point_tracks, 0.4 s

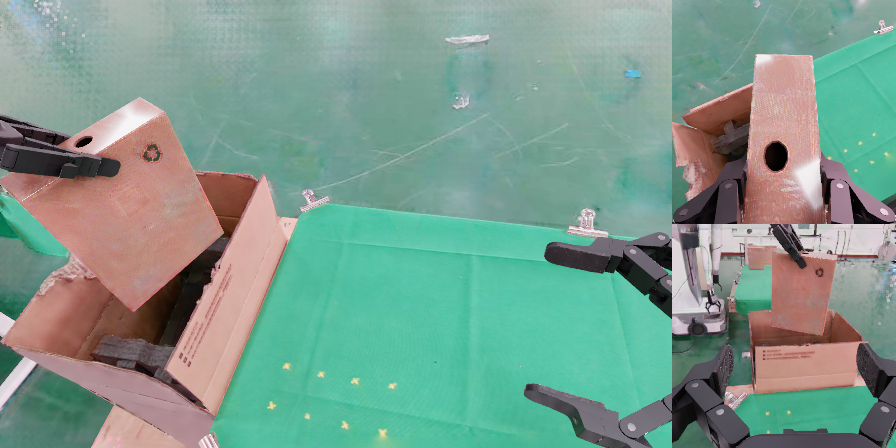R 129 59 271, -90 -17 41, 38 -78 50, 96. L -276 -75 473, 46 7 88, 78 45 -44, 48. Camera 739, -13 -63 -76
0: (772.4, 370.0, 0.221)
1: (517.4, 400.4, 0.241)
2: (541.5, 242.7, 0.300)
10: (-33.5, 131.5, 0.367)
11: (113.2, 170.9, 0.458)
12: (82.7, 148.6, 0.488)

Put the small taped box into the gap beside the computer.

10: (-49.2, 133.0, 0.396)
11: (77.8, 158.3, 0.503)
12: (64.7, 152.3, 0.512)
